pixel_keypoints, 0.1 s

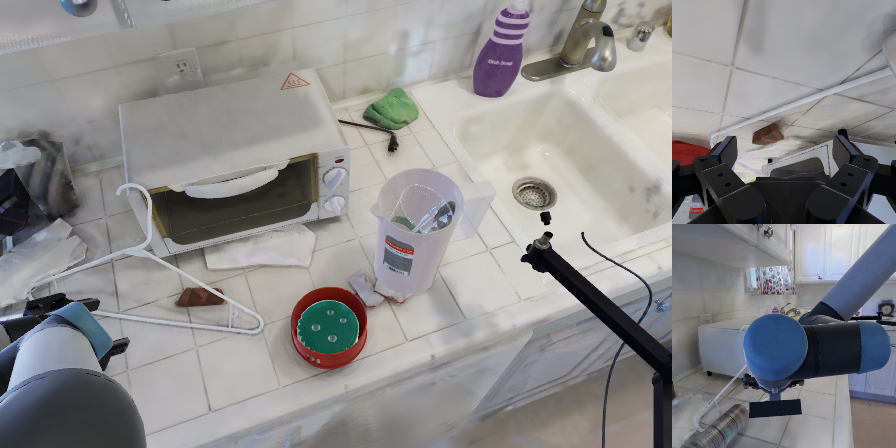R -356 157 798, 56 -6 83, -69 -59 42, 85. Camera 812, 0 -58 -81

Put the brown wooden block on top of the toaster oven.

R194678501291682502259618499
